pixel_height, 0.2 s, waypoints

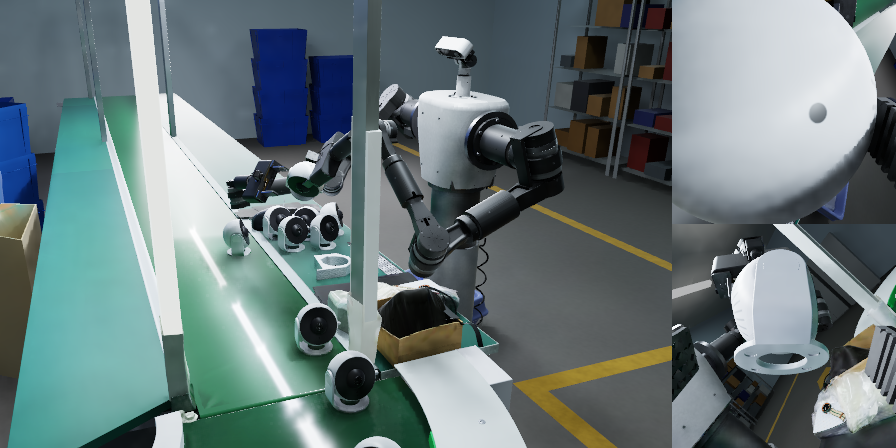R -179 529 1842, 63 -23 -74, -37 75 -55, 80. L -69 474 1735, -49 57 66, 32 -59 74, 77. Camera 866, 0 34 94, 100 0 0

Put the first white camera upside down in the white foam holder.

R279180342496500498500 L312173392500500500459
